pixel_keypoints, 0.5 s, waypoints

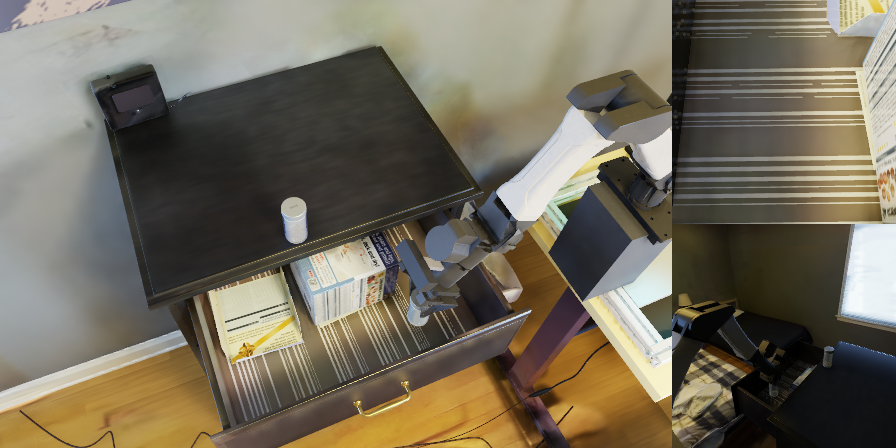R 162 153 1068, -59 63 51, -36 -77 53, 41. Camera 889, 0 -56 -83

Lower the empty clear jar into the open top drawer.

R627582531585641538581628517
